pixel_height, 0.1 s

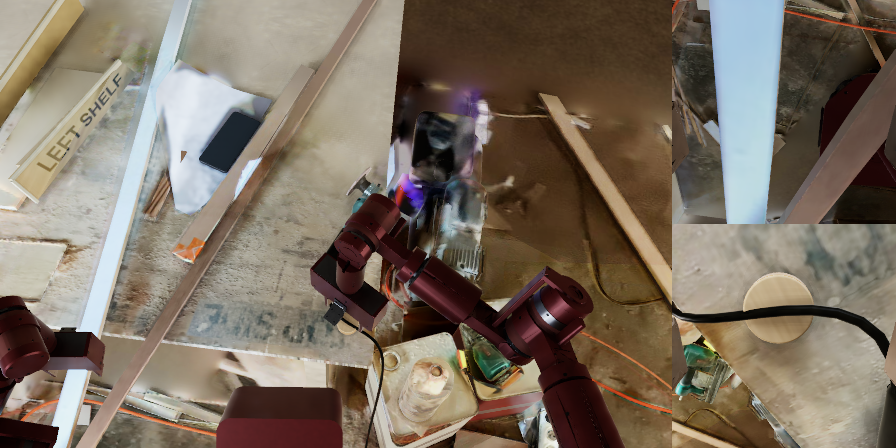R 29 1106 399, -1 100 0, -78 -1 63, 74. L -463 1099 287, -1 100 -2, 100 1 1, 74. Camera 1180, 1 88 47, 100 -1 0

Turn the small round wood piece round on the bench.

R347313069500500500500 L077368081
